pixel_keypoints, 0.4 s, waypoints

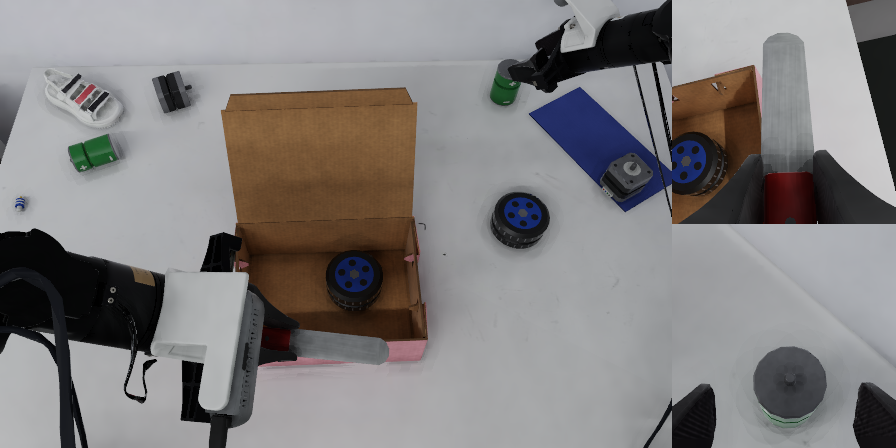R 268 -223 822, -48 -9 87, 71 -63 32, 57. L -50 99 516, 71 28 64, -8 94 -32, 20. Camera 706, -2 -49 -87

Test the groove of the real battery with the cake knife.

R739266577657302569686262566 L316632500440690506444654494
